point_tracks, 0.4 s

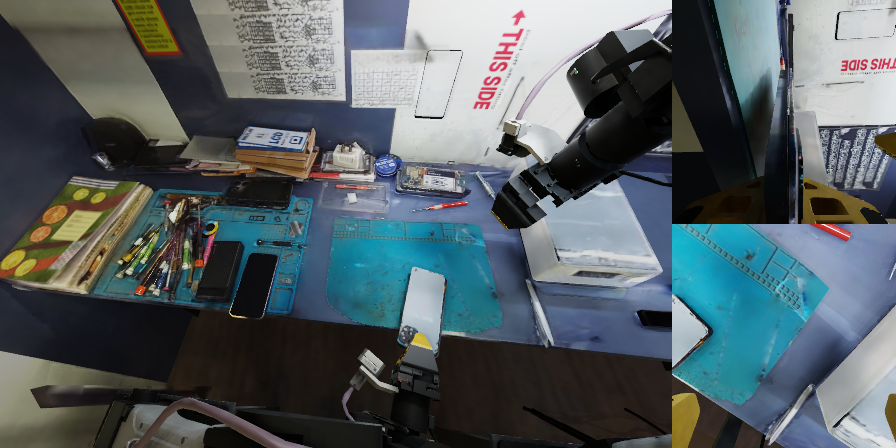R 303 -35 450, -6 39 92, 85 -46 25, 93. L 147 210 506, 27 -80 53, 0 -55 -83, 9. Camera 565, -5 -54 -84
0: (593.6, 155.7, 0.340)
1: (501.0, 218.1, 0.436)
2: (549.6, 186.7, 0.464)
10: (408.8, 419.3, 0.442)
11: (420.0, 339.3, 0.494)
12: (416.1, 342.8, 0.518)

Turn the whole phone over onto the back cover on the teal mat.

0: (593.7, 156.0, 0.340)
1: (501.0, 218.3, 0.436)
2: (549.8, 186.6, 0.464)
10: (421.4, 402.7, 0.391)
11: (433.9, 316.1, 0.442)
12: (429.6, 318.9, 0.460)
